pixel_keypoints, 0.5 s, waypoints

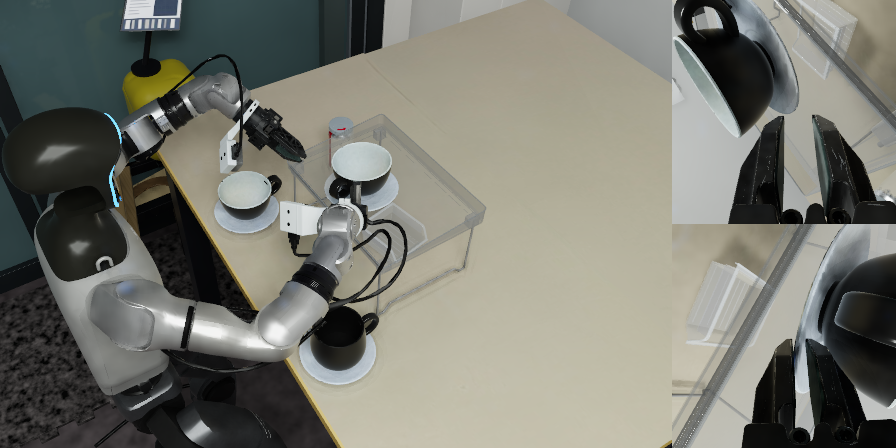R 32 -25 1195, 16 -18 97, 0 -98 -19, 8. L -67 -122 1245, 76 61 22, -47 28 84, 16. Camera 1020, 1 -68 -73

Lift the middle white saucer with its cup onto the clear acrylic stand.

R503490505521486502523469503 L377338521426407519432398523
